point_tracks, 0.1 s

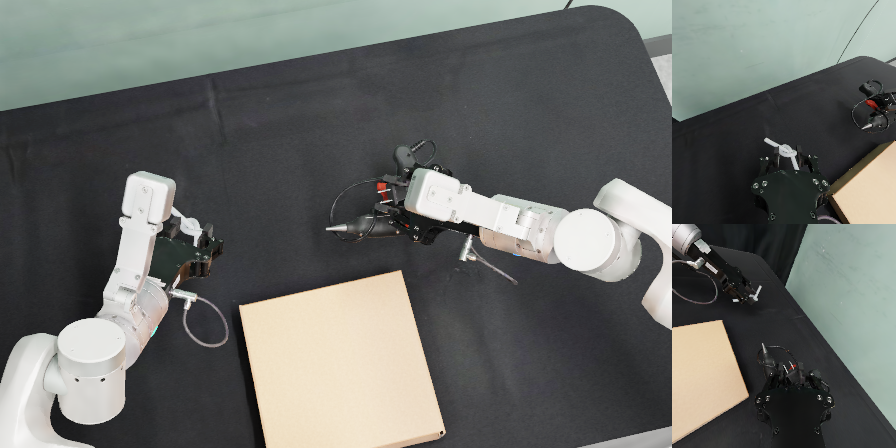R 67 -33 944, -74 -22 63, 29 -96 1, 27. L -173 10 959, 20 -50 84, 97 23 -10, 32. Camera 976, 0 -38 -92
0: (481.5, 217.6, 0.868)
1: (387.5, 214.7, 0.944)
2: (398.9, 176.4, 0.944)
10: (149.2, 290.6, 0.859)
11: (210.5, 237.6, 0.957)
12: (168.5, 227.4, 0.962)

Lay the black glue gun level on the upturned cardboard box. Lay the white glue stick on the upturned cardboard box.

0: (484.0, 234.2, 0.859)
1: (389.5, 224.0, 0.932)
2: (393.4, 207.1, 0.932)
10: (155.8, 309.4, 0.853)
11: (208.6, 253.0, 0.952)
12: (192.7, 248.0, 0.955)
